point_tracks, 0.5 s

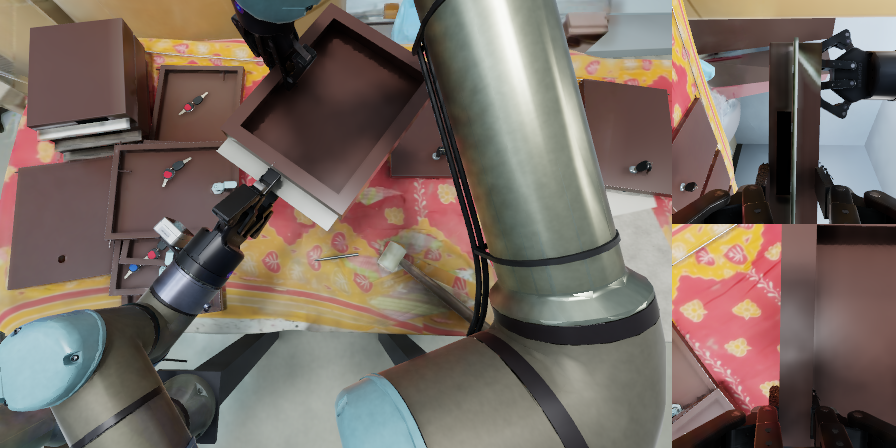R -88 -247 452, -1 18 98, 81 58 -10, 23. L -96 -64 417, 59 -78 18, 2 -21 -98, 40. Camera 730, 0 -19 -98
0: (266.0, 9.0, 0.334)
1: (273.9, 71.6, 0.454)
2: (293.9, 84.8, 0.449)
10: (223.1, 244.1, 0.396)
11: (270.3, 175.5, 0.388)
12: (278.1, 189.3, 0.447)

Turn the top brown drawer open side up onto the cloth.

0: (265.5, 9.2, 0.333)
1: (278.8, 75.3, 0.452)
2: (288.1, 81.5, 0.450)
10: (198.3, 242.4, 0.396)
11: (245.0, 173.7, 0.388)
12: (256.2, 187.9, 0.447)
